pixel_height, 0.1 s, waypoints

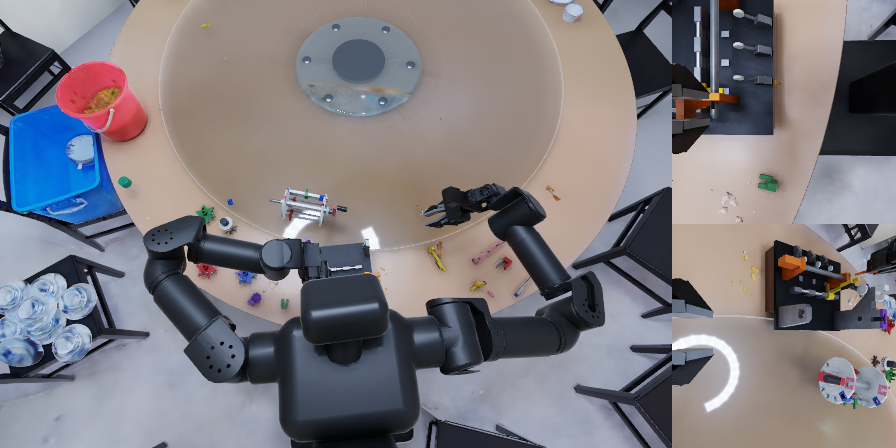R 282 1035 376, -64 76 -5, -9 -1 100, 27. L -75 1074 192, 2 100 -2, -99 1 -11, 17. Camera 1258, -2 94 33, 100 2 0

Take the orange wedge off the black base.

R430219224500500500501 L313273236500480488483
